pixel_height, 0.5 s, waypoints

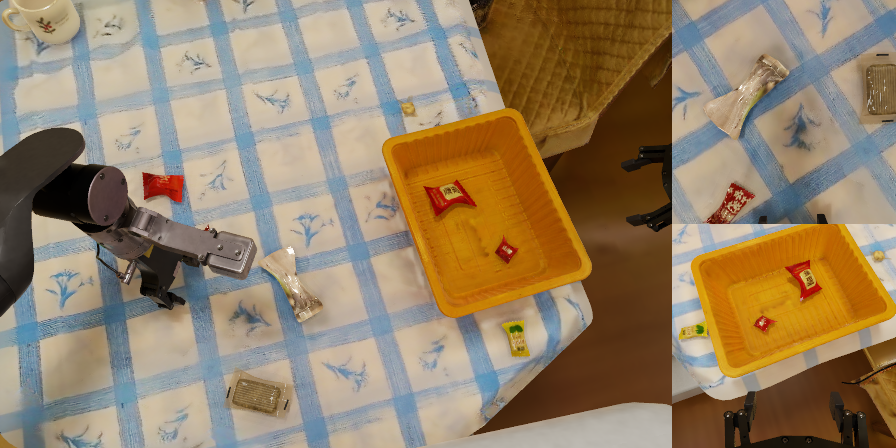R 382 719 341, -64 77 6, 9 0 100, 70. L -206 806 252, 20 98 -6, -27 -1 -96, 48. Camera 861, 0 92 38, 100 0 0

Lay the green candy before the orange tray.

R638191142500500500501 L160242049501499503499
